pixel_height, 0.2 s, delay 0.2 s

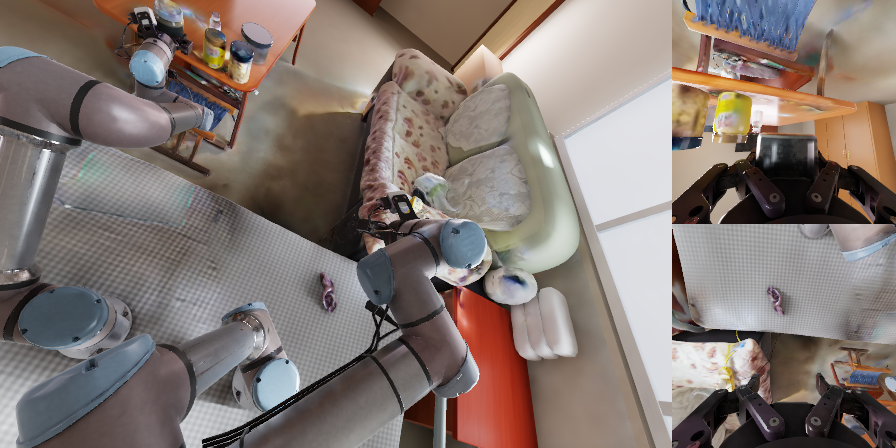R 377 512 293, 13 88 46, -98 4 20, 87. L -285 714 1016, -6 21 98, -100 0 -6, 85. Camera 801, 40 79 46, 89 -45 0

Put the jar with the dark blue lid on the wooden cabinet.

R390221307479447486500 L170031087500500500460
